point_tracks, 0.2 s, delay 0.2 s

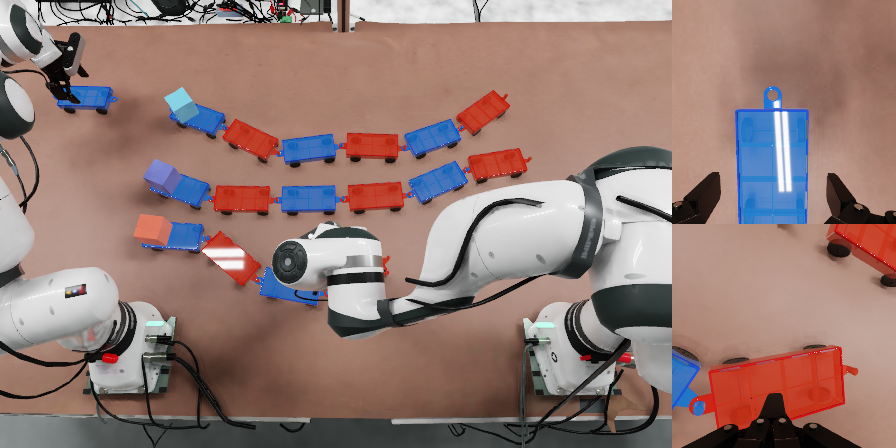R 30 123 970, 31 16 94, 85 -50 -19, 0. L -746 -393 1179, 4 34 94, -5 94 -34, 89. Camera 1041, -1 -34 -94
0: (332.8, 272.8, 0.857)
1: (344.9, 277.0, 0.972)
2: (352.0, 273.1, 0.968)
10: (52.7, 60.4, 1.067)
11: (76.6, 105.5, 1.161)
12: (86.3, 74.8, 1.198)

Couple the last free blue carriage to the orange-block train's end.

10: (53.8, 61.1, 1.076)
11: (76.3, 106.0, 1.170)
12: (85.9, 75.7, 1.207)
